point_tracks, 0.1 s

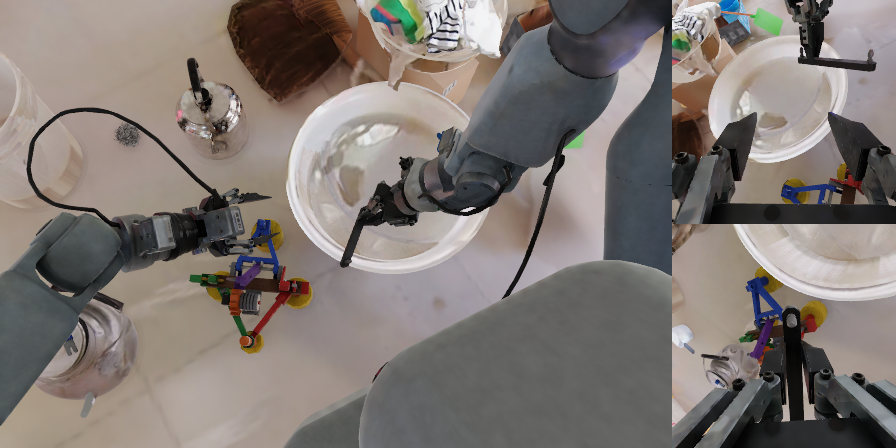R 50 -7 891, -52 27 81, 79 52 33, 13. L -109 -13 791, 71 -17 69, 23 97 0, 59. Camera 1198, 0 -31 -95
0: (403.6, 200.3, 0.793)
1: (355.9, 215.6, 0.885)
2: (369.8, 224.9, 0.896)
10: (205.4, 228.8, 0.709)
11: (275.8, 239.3, 0.791)
12: (264.8, 193.1, 0.792)

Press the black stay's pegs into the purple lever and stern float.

0: (403.6, 200.4, 0.793)
1: (358.7, 217.5, 0.887)
2: (367.0, 223.1, 0.894)
10: (209.3, 222.7, 0.730)
11: (273.4, 231.4, 0.821)
12: (263.9, 185.8, 0.813)
